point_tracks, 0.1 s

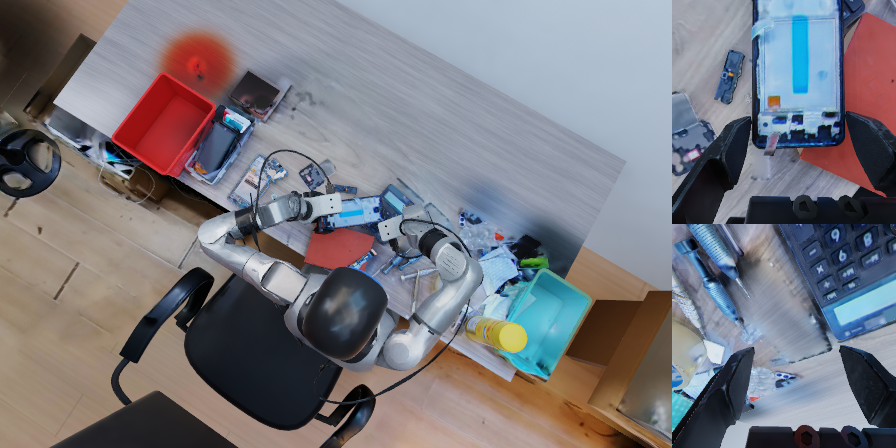R 210 6 1158, 20 11 97, -25 -95 16, 68. L -18 -24 1168, 55 9 83, 14 97 -20, 74. Camera 1218, 0 -15 -99
0: (415.7, 220.9, 1.041)
1: (421.8, 242.5, 1.151)
2: (412.2, 210.0, 1.164)
10: (301.3, 209.5, 1.068)
11: (331.8, 232.4, 1.159)
12: (326.8, 197.7, 1.177)

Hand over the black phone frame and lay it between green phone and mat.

0: (416.9, 225.9, 1.040)
1: (422.7, 246.3, 1.151)
2: (410.3, 214.9, 1.165)
10: (295.7, 211.7, 1.064)
11: (327.3, 229.5, 1.157)
12: (322.2, 200.8, 1.171)
